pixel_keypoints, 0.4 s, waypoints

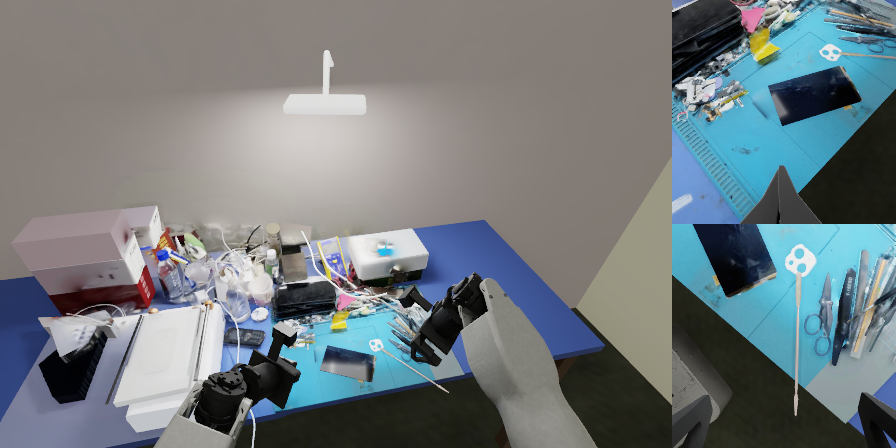R 199 266 747, -27 64 72, 61 -46 64, 89. L -91 303 703, 42 14 90, 84 31 -44, 0. Base. Camera 807, -1 -81 -59

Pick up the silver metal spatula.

R615641500578700503597653497 B502500500
